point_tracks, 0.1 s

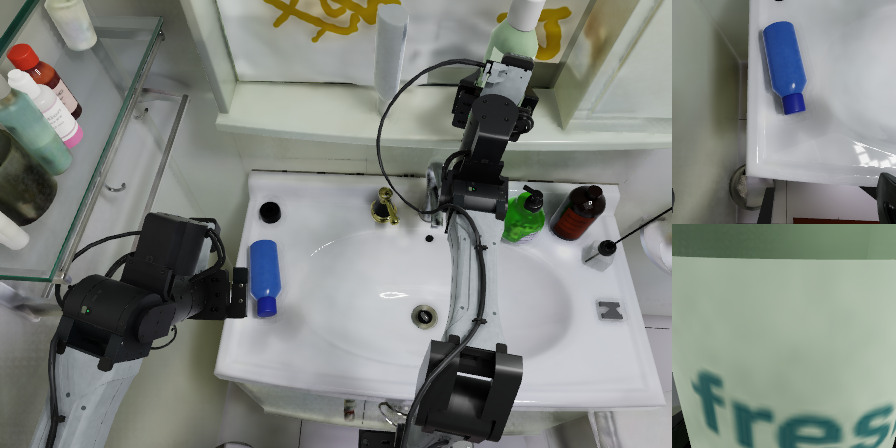R 260 -227 718, 36 -81 46, 93 30 -20, 68. L -188 92 674, 5 2 100, 100 2 -5, 98. Camera 940, -4 -51 -86
0: (484.2, 135.6, 0.664)
1: (472.8, 74.1, 0.727)
2: (528.4, 87.2, 0.709)
10: (176.7, 297.5, 0.554)
11: (248.6, 287.1, 0.671)
12: (170.4, 285.0, 0.677)

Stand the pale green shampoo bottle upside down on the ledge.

0: (480.5, 152.0, 0.623)
1: (476.5, 85.3, 0.684)
2: (528.7, 104.1, 0.671)
10: (176.6, 297.5, 0.554)
11: (248.6, 287.0, 0.671)
12: (170.3, 284.9, 0.677)
